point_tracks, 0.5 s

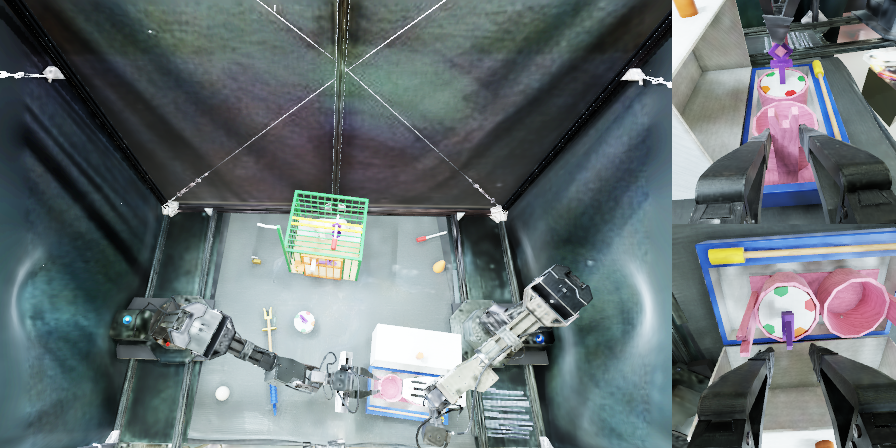R 234 440 1005, -2 43 90, -99 -14 4, 26. L 111 443 1046, 96 21 17, -12 90 -42, 22. Camera 1234, 2 -44 -90
0: (436.5, 388.8, 0.896)
1: (433.3, 391.8, 1.004)
2: (416.0, 389.0, 1.006)
10: (334.3, 379.0, 1.025)
11: (375.8, 393.2, 1.037)
12: (376.9, 376.8, 1.055)

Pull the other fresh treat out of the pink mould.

0: (434.5, 389.0, 0.912)
1: (431.6, 391.9, 1.020)
2: (414.6, 389.0, 1.022)
10: (334.1, 379.3, 1.026)
11: (375.8, 389.3, 1.043)
12: (376.3, 381.5, 1.052)
